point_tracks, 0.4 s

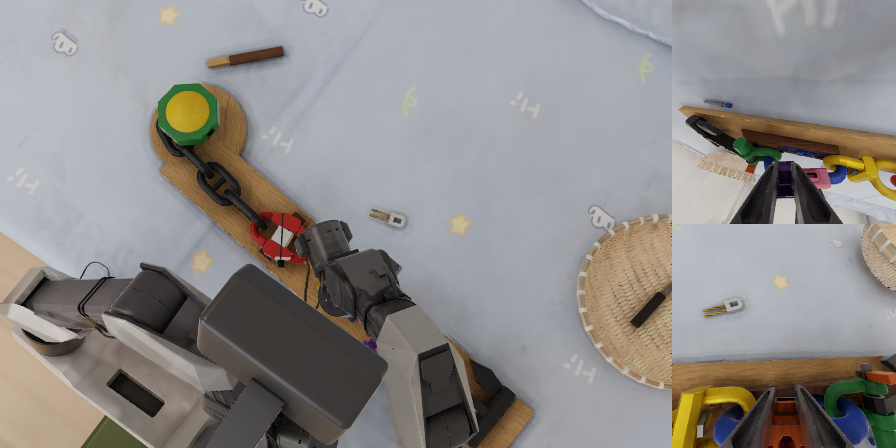R 69 116 1113, 33 14 93, 72 61 -34, 20. L 15 219 1078, 62 -26 74, -70 -62 37, 13. Camera 1190, 0 -18 -98
0: (357.6, 296.8, 1.000)
1: (371.8, 292.0, 1.119)
2: (391.1, 308.9, 1.106)
10: (292.2, 409.2, 0.989)
11: (338.7, 364.9, 1.084)
12: (354.3, 380.4, 1.072)

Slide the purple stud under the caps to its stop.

0: (357.7, 296.8, 1.000)
1: (376.7, 296.2, 1.116)
2: (386.4, 304.7, 1.109)
10: (308.8, 403.6, 1.034)
11: (354.3, 361.2, 1.125)
12: (363.7, 370.2, 1.118)
